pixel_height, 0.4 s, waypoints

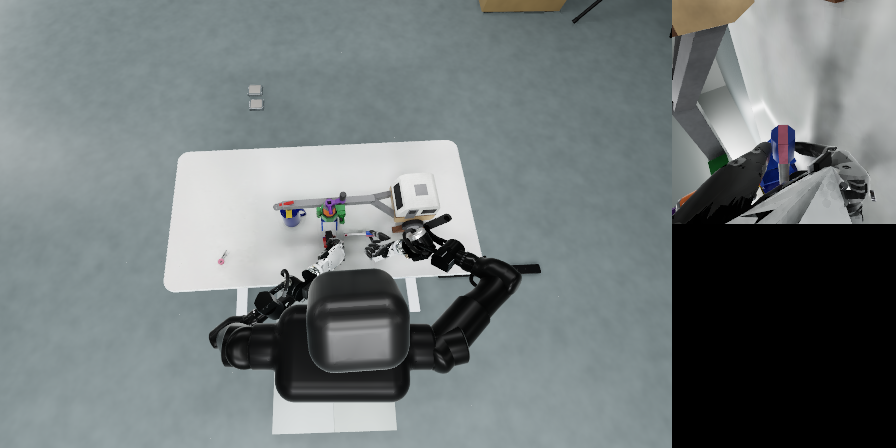R 144 1143 386, -50 42 76, -3 87 -49, 19, tips -17 121 198, -18 160 214, -29 117 165, -49 121 160, -70 124 156. L -1 1147 329, -8 81 58, 98 -4 19, 23, tips 19 108 206, 21 162 209, 30 114 158, 51 119 153, 72 125 149. Camera 1207, 1 94 35, 100 -1 0

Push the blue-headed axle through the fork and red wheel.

R369225057506500498481t500500500i500500500 L331249059500500500477t500500500i500500500m500500500
